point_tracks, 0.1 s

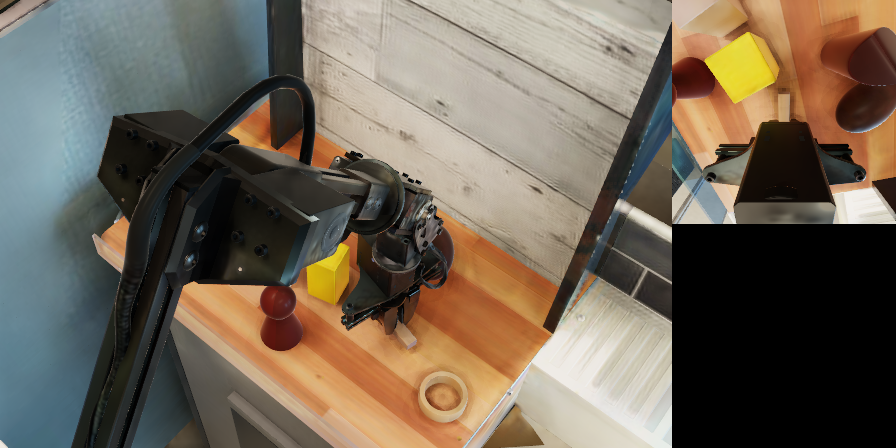R 48 79 747, -1 58 81, 82 -46 34, 10. Camera 672, 0 -58 -81
0: (399.0, 236.1, 0.650)
1: (376.5, 321.4, 0.742)
2: (403.3, 304.7, 0.752)

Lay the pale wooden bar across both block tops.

0: (405.3, 223.3, 0.631)
1: (387.2, 309.6, 0.725)
2: (405.8, 298.4, 0.732)
